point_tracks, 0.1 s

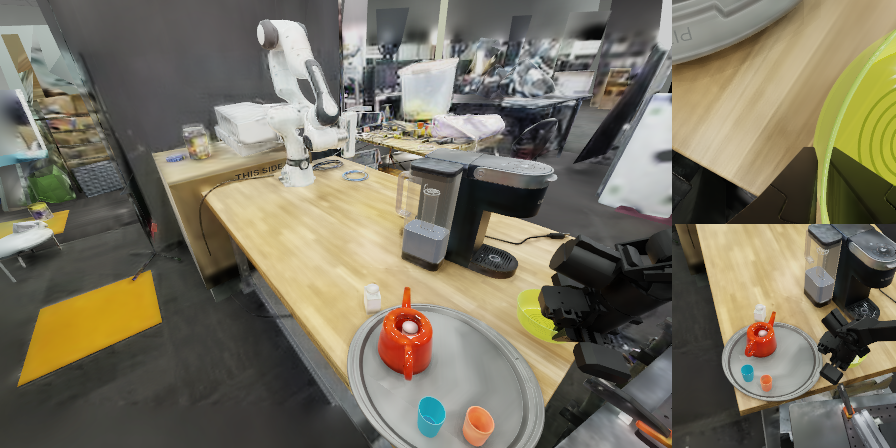R 427 216 516, -8 69 72, 31 -67 68, 1. Camera 528, -4 -87 -50
0: (609.1, 306.8, 0.430)
1: (559.9, 341.7, 0.509)
2: (557.0, 331.1, 0.524)

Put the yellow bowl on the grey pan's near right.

0: (611.0, 303.5, 0.427)
1: (560.7, 338.5, 0.506)
2: (558.1, 328.6, 0.520)
